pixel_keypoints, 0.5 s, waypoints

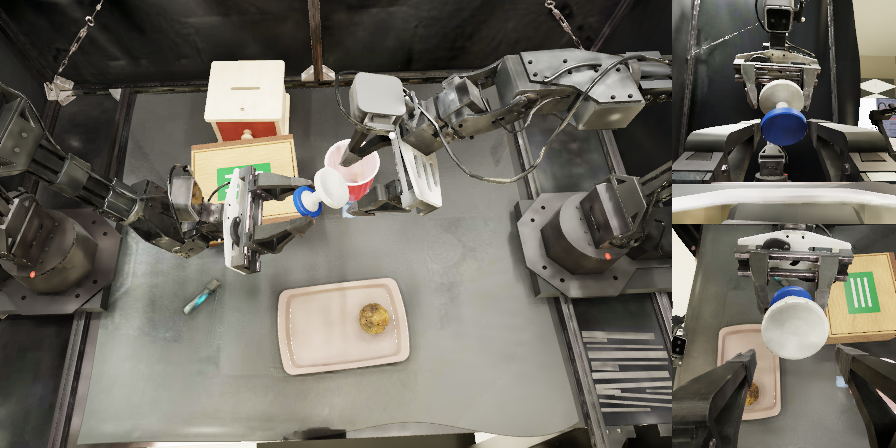R 19 -48 570, -71 38 60, -11 -89 43, 61. L -39 -27 602, 85 -23 -47, 0 90 -44, 44. Camera 818, -1 -43 -90

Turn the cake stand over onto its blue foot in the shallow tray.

R598365491520482488512393492 L402501505470495513471447502
